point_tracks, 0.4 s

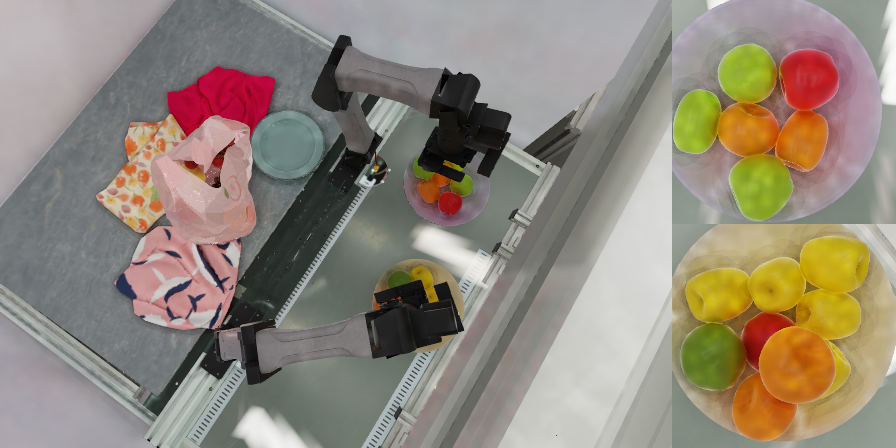R 122 207 829, 30 11 95, 29 94 -20, 74. L 226 -162 886, 23 28 93, -50 86 -14, 73. Camera 1053, 0 -19 -98
0: (381.4, 326.8, 0.715)
1: (384.9, 297.7, 0.838)
2: (398.6, 340.1, 0.819)
10: (432.9, 127.8, 0.774)
11: (423.5, 171.2, 0.879)
12: (441.9, 138.0, 0.892)

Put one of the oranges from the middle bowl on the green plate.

0: (384.8, 335.3, 0.717)
1: (387.0, 304.0, 0.840)
2: (407.3, 344.0, 0.819)
10: (432.6, 134.6, 0.796)
11: (419.3, 172.6, 0.907)
12: (449.6, 147.8, 0.905)
